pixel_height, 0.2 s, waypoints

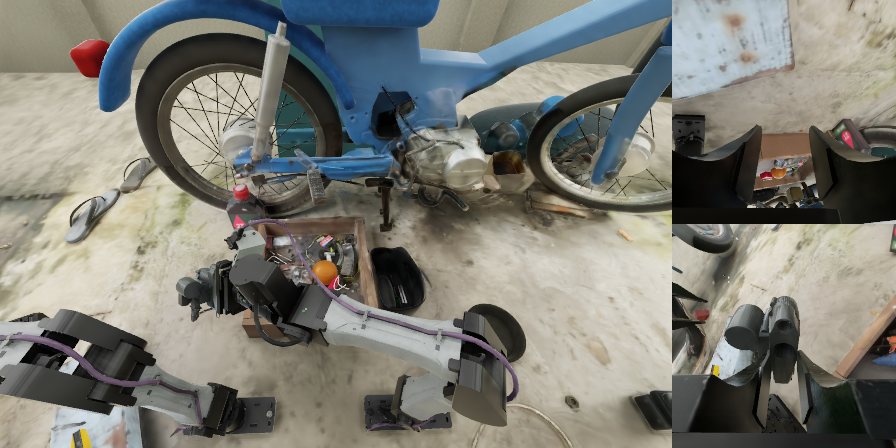R -226 539 276, -79 32 53, 62 49 62, 26. L -537 604 182, -10 96 24, -41 -26 87, 49. Camera 820, 2 76 65, 100 -3 0

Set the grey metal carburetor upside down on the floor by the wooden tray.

R238304242498499477474 L052369199486510498494
